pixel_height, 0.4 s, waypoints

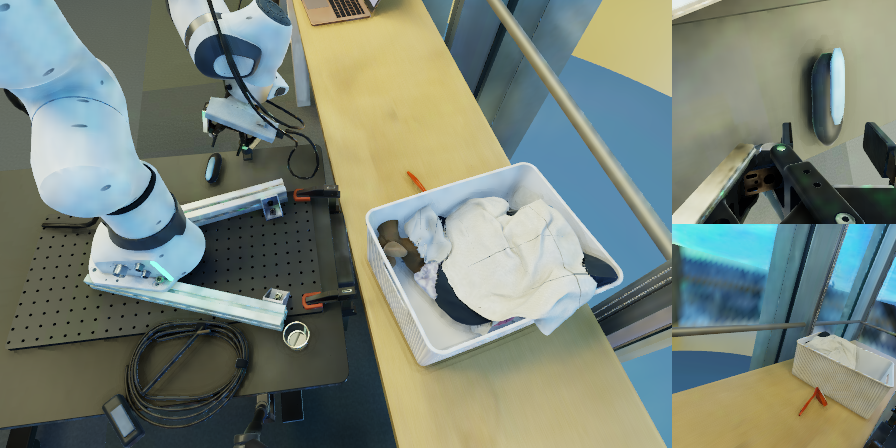R -257 685 634, -44 89 -7, -90 -44 7, 55. Camera 788, 0 85 52, 100 0 0

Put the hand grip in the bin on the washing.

R219145105499501500499
